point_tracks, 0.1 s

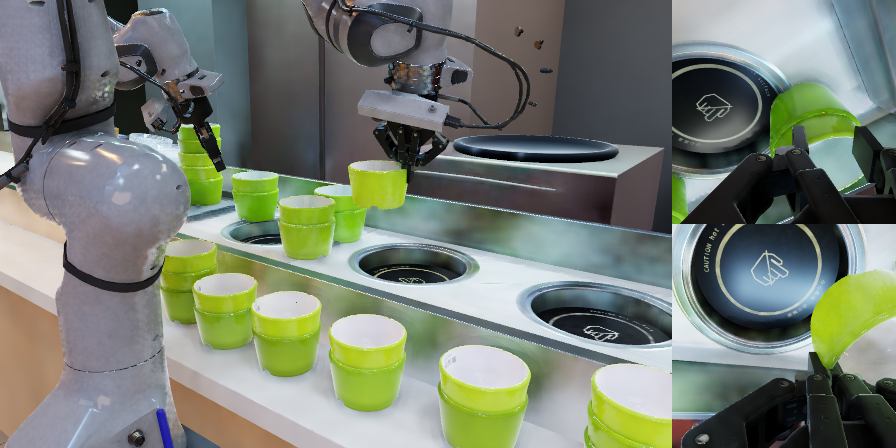R 125 -87 987, 0 80 61, -91 -26 34, 5. L -269 -139 1273, 28 80 53, -35 -43 83, 40. Camera 345, 0 -96 -27
0: (412.8, 112.2, 0.914)
1: (413.9, 176.2, 0.982)
2: (400.2, 172.9, 0.991)
10: (196.3, 115.3, 1.209)
11: (215.6, 158.6, 1.298)
12: (220.2, 167.5, 1.248)

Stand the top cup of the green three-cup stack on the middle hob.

0: (431.6, 135.0, 0.923)
1: (430.3, 196.8, 0.992)
2: (419.6, 194.0, 0.999)
10: (214.4, 116.7, 1.205)
11: (230.4, 161.0, 1.293)
12: (236.5, 169.7, 1.243)
